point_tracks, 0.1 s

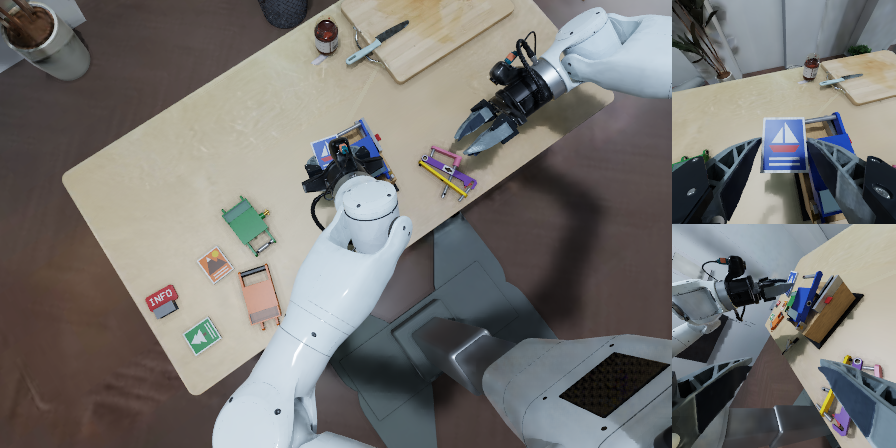R 250 -155 766, -75 57 33, 2 -48 88, 78. L -12 -134 787, -26 -52 81, 94 -33 10, 55. Camera 903, 0 -17 -99
0: (524.4, 100.3, 0.726)
1: (474.5, 151.0, 0.723)
2: (460.9, 135.5, 0.809)
10: (347.6, 182.3, 0.690)
11: (347.9, 149.4, 0.791)
12: (311.7, 161.3, 0.783)

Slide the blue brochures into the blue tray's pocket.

0: (524.3, 100.3, 0.727)
1: (474.6, 151.1, 0.723)
2: (460.8, 135.5, 0.809)
10: (367.1, 178.6, 0.691)
11: (353.3, 148.3, 0.788)
12: (337.1, 154.7, 0.785)
